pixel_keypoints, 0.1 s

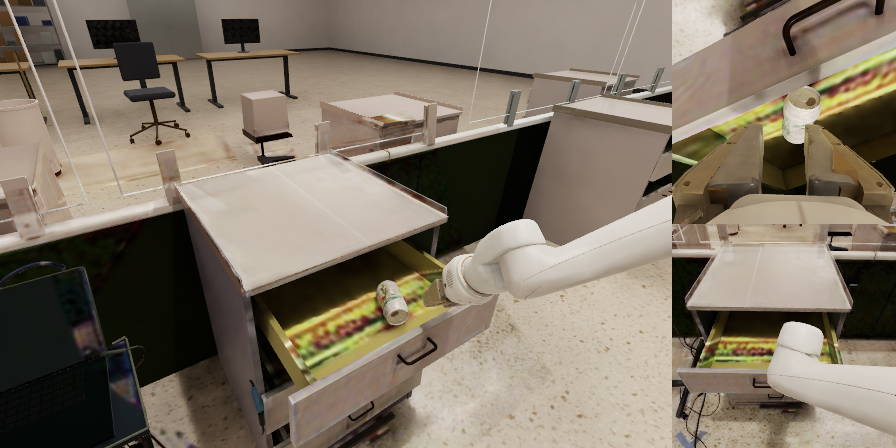R 224 166 804, -30 47 83, -95 -10 -29, 33. Camera 1244, 0 -86 -50

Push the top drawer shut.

R647591475621618478603618480
